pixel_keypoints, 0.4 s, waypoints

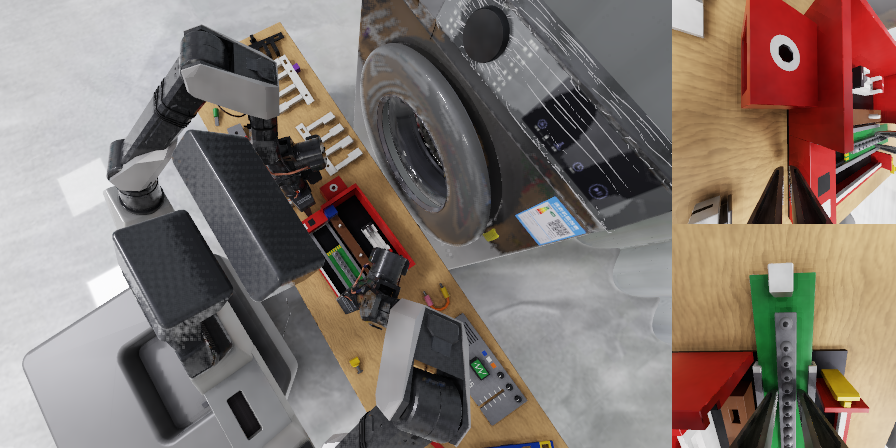R 51 146 788, -12 2 99, -83 54 -11, 13. L -74 -28 832, 28 60 75, 48 59 -65, 0. Camera 1167, 0 -23 -97

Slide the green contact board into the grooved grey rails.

R522586509517570507510577509 L453434500473487500470480500
